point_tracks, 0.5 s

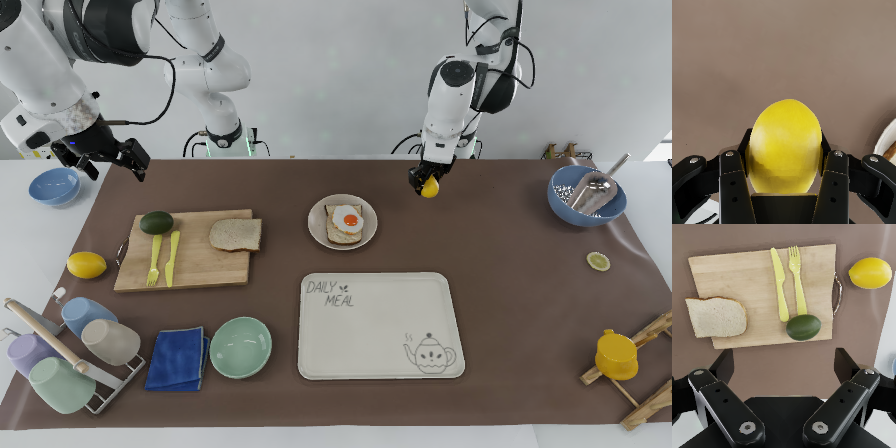R -428 -92 756, -4 49 87, -100 -3 -3, 88. L 248 -101 1046, 1 60 80, -86 41 -30, 53. Camera 889, 1 -60 -80
0: (88.3, 136.1, 0.651)
1: (147.5, 178.7, 0.758)
2: (92.3, 176.8, 0.754)
10: (435.3, 154.4, 0.950)
11: (415.8, 192.1, 1.035)
12: (436.9, 182.0, 1.057)

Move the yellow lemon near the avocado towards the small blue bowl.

10: (426.0, 177.0, 1.018)
11: (413.3, 207.9, 1.109)
12: (422.2, 203.4, 1.119)
